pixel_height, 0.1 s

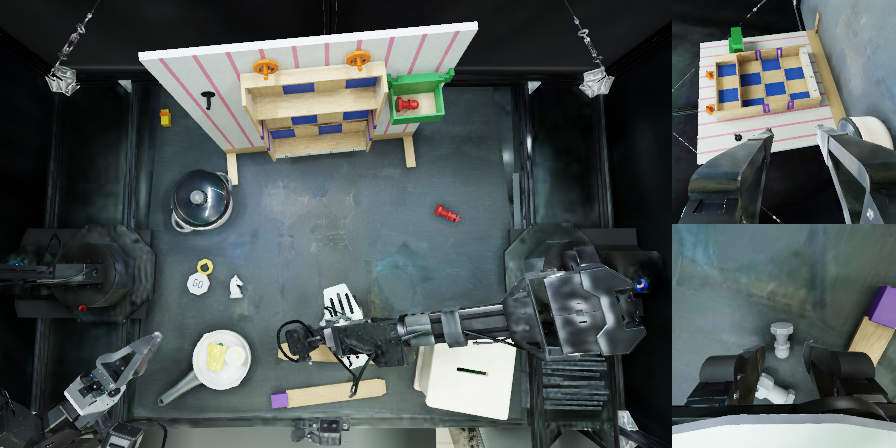R 40 828 -105, 7 100 2, 29 0 -96, 35. L -288 657 -119, 77 13 62, -12 99 -6, 30. Camera 855, 1 99 11, 100 -1 0

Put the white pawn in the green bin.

R353315007501501497501 L152340198500500500499
